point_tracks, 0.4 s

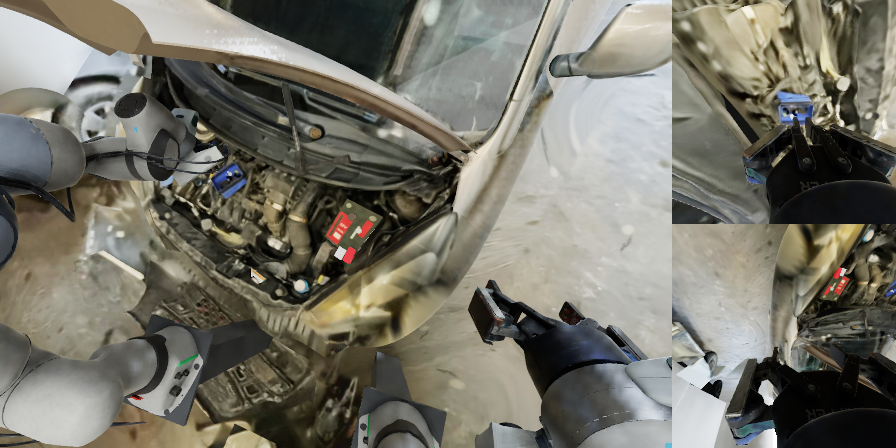R 239 92 388, 23 -28 93, -95 -27 15, 88. L -386 -175 962, 10 20 97, -82 57 -3, 18. Camera 1631, -13 -21 -97
0: (572.4, 363.6, 0.276)
1: (571.0, 309.9, 0.380)
2: (482.0, 284.2, 0.396)
10: (191.4, 151.4, 0.845)
11: (207.9, 171.4, 0.962)
12: (217.9, 164.7, 0.963)

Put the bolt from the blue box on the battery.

10: (198.1, 150.8, 0.930)
11: (213.5, 169.5, 1.046)
12: (222.5, 163.2, 1.046)
